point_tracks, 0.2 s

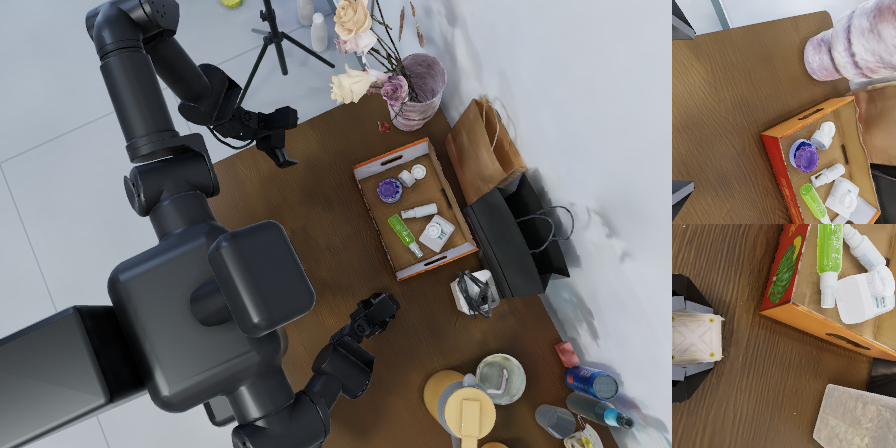R 131 217 1446, 50 -25 83, 62 77 -14, 38. L -96 -209 1386, 66 11 75, 1 99 -15, 106. Camera 1488, -2 -16 -99
0: (364.6, 322.8, 1.347)
1: (378.0, 296.1, 1.450)
2: (391.9, 313.3, 1.442)
10: (263.6, 131.7, 1.297)
11: (298.9, 166.6, 1.377)
12: (298.9, 119.2, 1.396)

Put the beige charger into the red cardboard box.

0: (365.0, 322.6, 1.339)
1: (383.0, 301.5, 1.440)
2: (387.8, 307.4, 1.437)
10: (263.6, 131.7, 1.297)
11: (298.8, 166.7, 1.377)
12: (298.9, 119.2, 1.396)
